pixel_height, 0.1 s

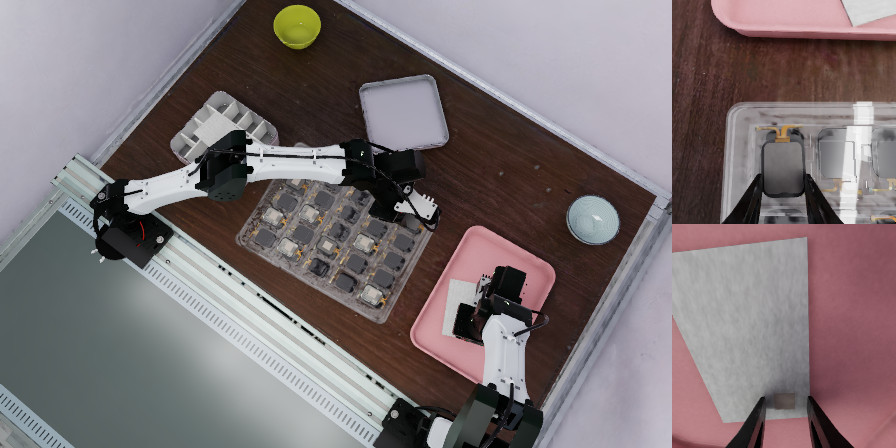R 287 1156 104, 0 100 0, 96 0 -29, 33. L 157 1148 351, 47 85 -26, -49 1 -87, 33. Camera 1175, 0 96 28, 100 0 0

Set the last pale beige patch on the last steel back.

R470329016499498500499 L406217025500500500492
